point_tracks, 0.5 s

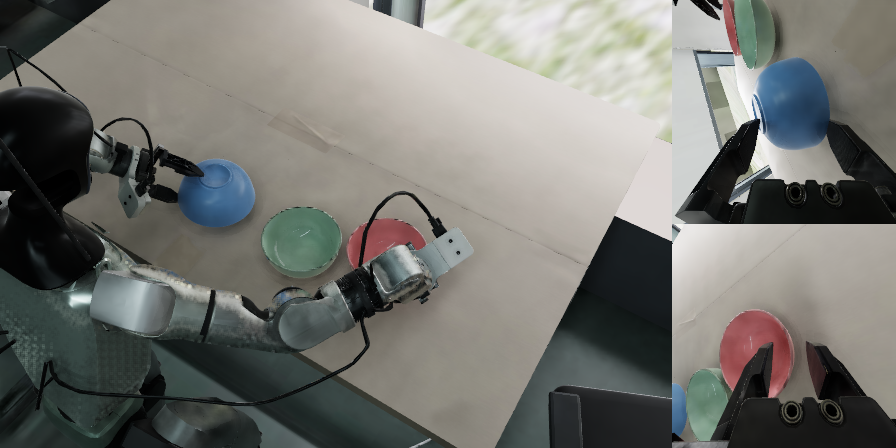R 129 72 1136, 21 1 98, 54 83 -12, 35. L -254 -63 1233, 82 31 47, -57 51 65, 71. Camera 1022, 0 -61 -80
0: (410.0, 275.0, 1.018)
1: (408.9, 255.6, 1.139)
2: (428.5, 285.2, 1.132)
10: (118.1, 161.9, 1.177)
11: (174.9, 201.3, 1.263)
12: (198.2, 172.1, 1.204)

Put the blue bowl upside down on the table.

0: (405.3, 283.1, 1.048)
1: (404.2, 263.2, 1.168)
2: (423.8, 292.7, 1.161)
10: (121.2, 172.2, 1.197)
11: (182.2, 204.3, 1.269)
12: (194.7, 188.6, 1.236)
